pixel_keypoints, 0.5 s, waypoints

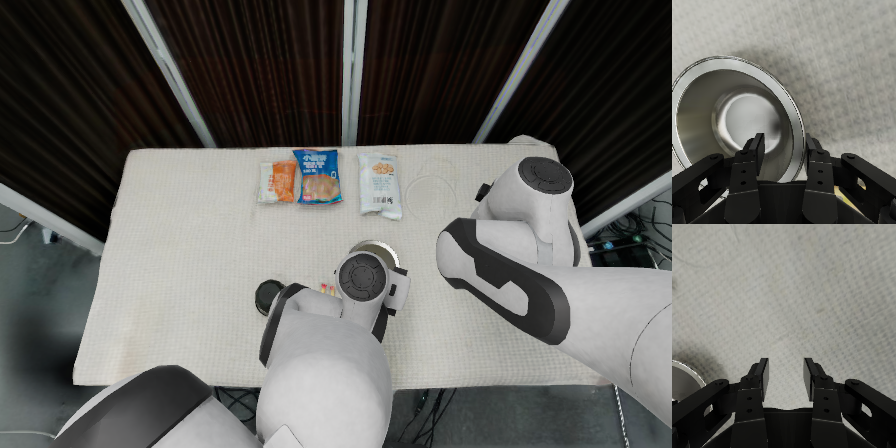R 274 71 794, -1 42 91, 89 42 -19, 32. L 58 135 866, 6 18 98, -30 94 -15, 34. Camera 878, 1 -41 -91

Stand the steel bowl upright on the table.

R651518494619544494639558496 L525585458522607463530568464
